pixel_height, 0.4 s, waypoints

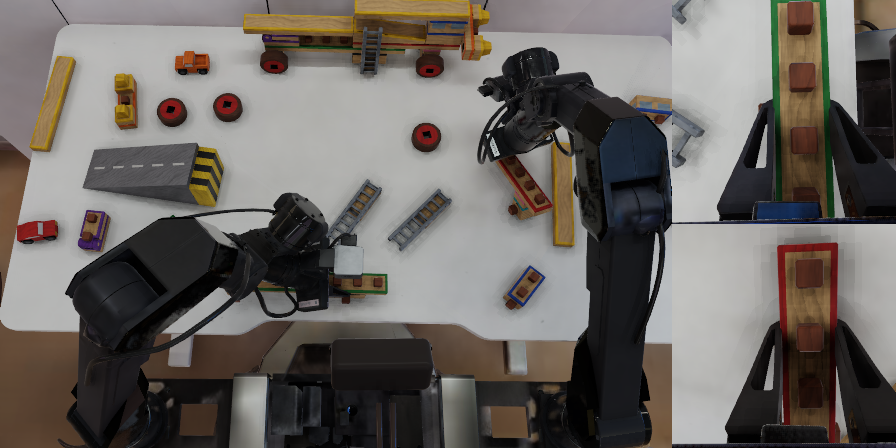R 295 923 446, -5 99 16, 95 0 32, 31. L 16 899 206, 64 77 -1, -2 0 -100, 31. Camera 954, 0 95 32, 100 0 0

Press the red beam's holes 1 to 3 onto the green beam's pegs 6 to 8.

R502151032500500500469 L342285043500499501469
